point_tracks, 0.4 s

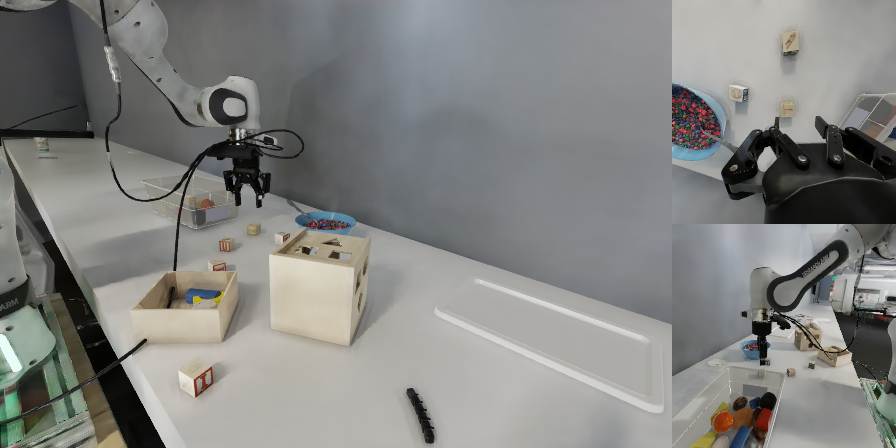R -261 -59 980, -3 96 29, -96 -10 25, 64. Camera 357, 4 -95 -32
0: (246.5, 163.8, 0.945)
1: (261.5, 205.6, 0.969)
2: (236.1, 203.2, 0.991)

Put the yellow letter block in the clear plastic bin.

0: (249.9, 170.8, 0.942)
1: (264.6, 212.4, 0.971)
2: (238.9, 209.4, 0.989)
